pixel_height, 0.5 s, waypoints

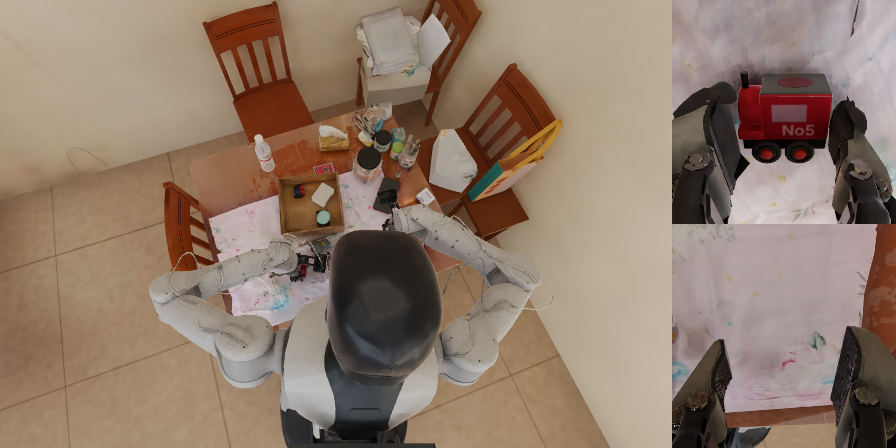R 226 1124 389, -7 96 26, 96 -1 28, 65. L -121 1233 235, 20 98 -1, -8 0 -100, 52. Camera 1255, 1 94 33, 100 -1 0

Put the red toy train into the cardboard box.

R392225130500500500501 L300270037499498500459
